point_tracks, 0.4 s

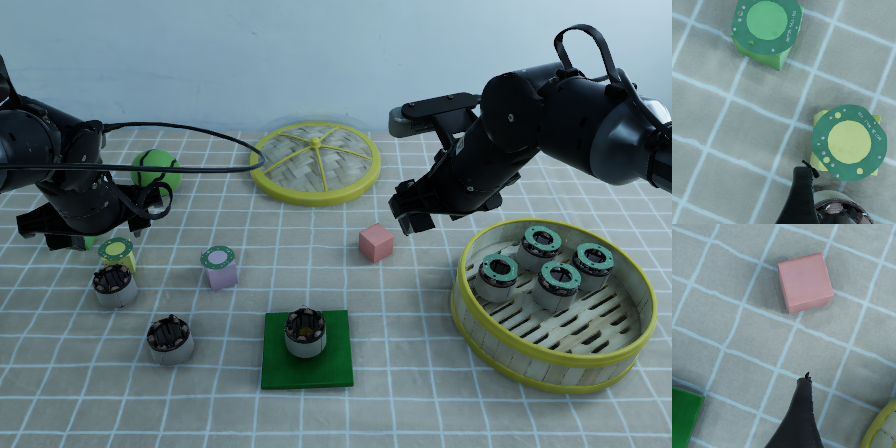R 108 -12 599, -20 37 91, 91 -27 31, 59. L -278 10 633, -18 36 92, 93 -24 28, 57. Camera 514, 1 -75 -67
0: (476.7, 164.3, 0.490)
1: (400.0, 223.1, 0.586)
2: (458.7, 205.3, 0.611)
10: (81.5, 191.7, 0.523)
11: (140.5, 224.8, 0.644)
12: (73.5, 240.3, 0.622)

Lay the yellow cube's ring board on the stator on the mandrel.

0: (476.8, 164.3, 0.490)
1: (399.7, 223.3, 0.586)
2: (459.2, 205.3, 0.611)
10: (82.2, 193.6, 0.530)
11: (140.5, 226.0, 0.651)
12: (74.0, 241.4, 0.629)
